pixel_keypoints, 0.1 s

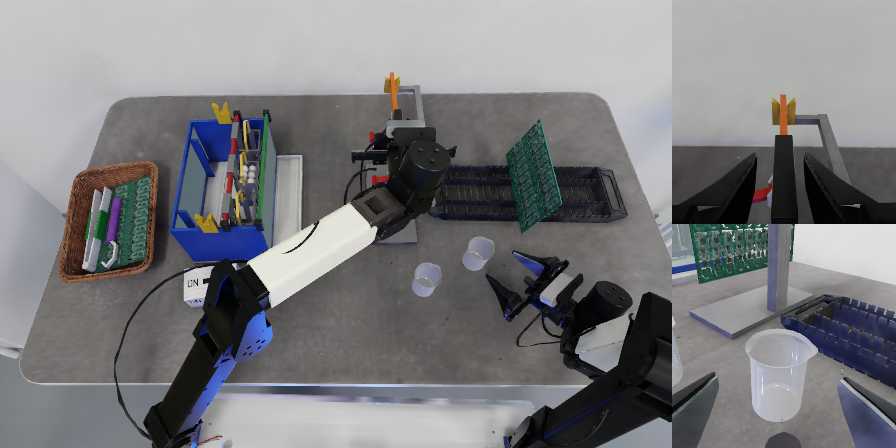R 338 85 848, -62 -58 53, 77 -57 28, 74. L 113 -174 752, -1 -77 64, 100 -3 -1, 27. Camera 870, -2 -48 -88

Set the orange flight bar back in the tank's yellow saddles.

R720623500650585499683541501 L570423512574355512552356513
